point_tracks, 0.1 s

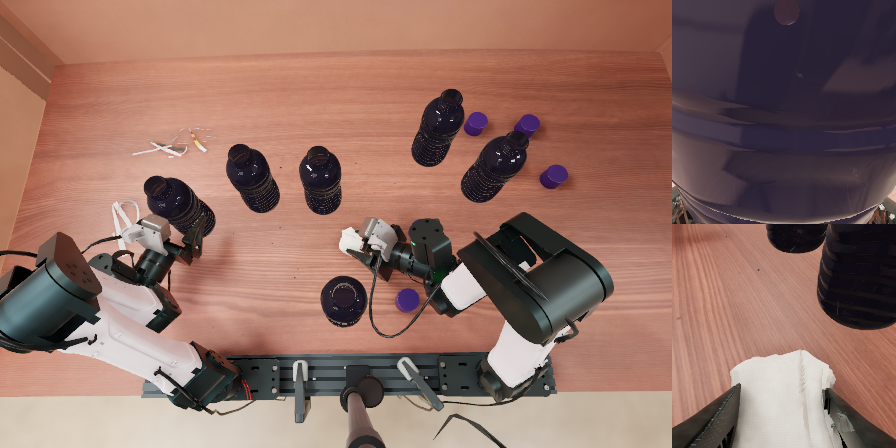R 43 40 782, -80 -23 56, 44 -85 28, 44. L -309 -18 762, 36 -84 41, 93 33 -14, 75. Camera 787, -2 -31 -95
0: (408.3, 259.2, 0.716)
1: (350.0, 256.5, 0.773)
2: (363.0, 230.1, 0.791)
10: (152.4, 266.9, 0.713)
11: (205.8, 222.7, 0.756)
12: (165.1, 207.5, 0.769)

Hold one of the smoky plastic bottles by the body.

0: (409.7, 258.3, 0.722)
1: (352.2, 254.0, 0.780)
2: (364.3, 230.0, 0.797)
10: (152.4, 266.9, 0.713)
11: (204.6, 222.2, 0.756)
12: (166.3, 207.9, 0.768)
